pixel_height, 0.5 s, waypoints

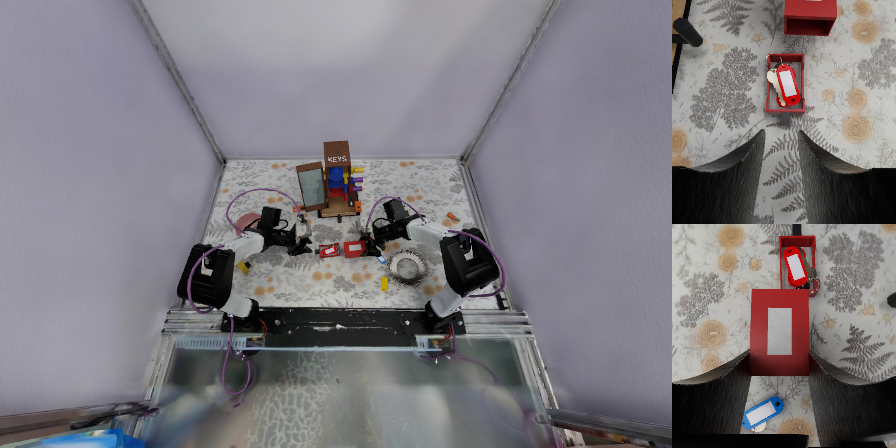R 79 896 429, -83 55 -7, -9 -1 100, 55. L -115 898 437, 86 49 11, 12 1 -99, 33. Camera 957, -2 86 51, 100 2 0

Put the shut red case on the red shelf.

R363244039498494503459 L311249048501500475501
